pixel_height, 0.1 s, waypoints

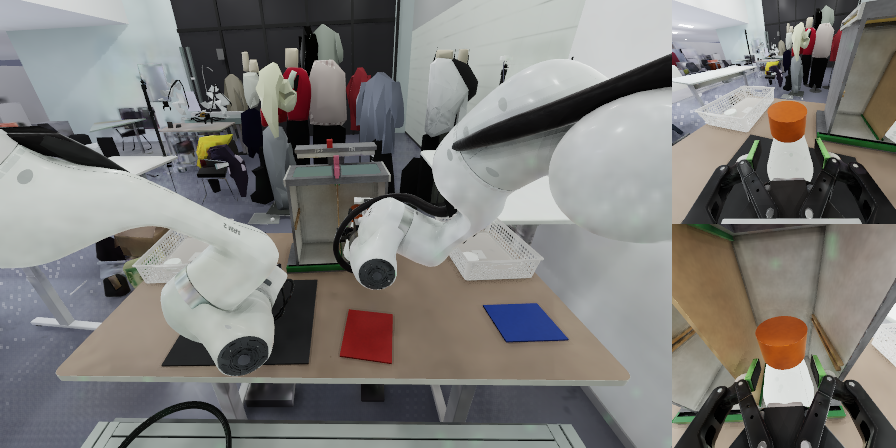R 57 415 752, -2 22 98, 100 0 2, 75. L -234 424 577, -27 23 93, 96 1 28, 81. Camera 547, -2 47 88, 100 4 0

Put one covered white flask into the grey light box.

R361233127499500500501 L251265119501501500499
